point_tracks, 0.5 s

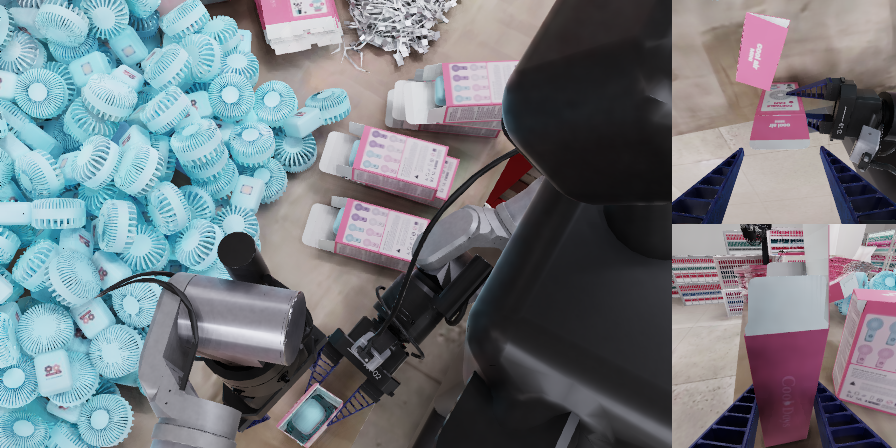R -24 268 1009, -67 74 -9, -74 -64 21, 47. L -61 206 865, 9 41 91, 68 -69 25, 78. Camera 1113, 0 -32 -95
0: (374.2, 346.8, 1.020)
1: (336.2, 425.5, 1.002)
2: (302.3, 393.0, 1.016)
10: (270.3, 368.0, 0.757)
11: (314.4, 360.3, 0.878)
12: (259.3, 419.7, 0.853)

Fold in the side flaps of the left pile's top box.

0: (374.2, 346.8, 1.020)
1: (324.6, 414.5, 1.006)
2: (313.5, 403.8, 1.011)
10: (295.0, 391.7, 0.775)
11: (329.2, 388.0, 0.893)
12: (287.9, 433.5, 0.874)
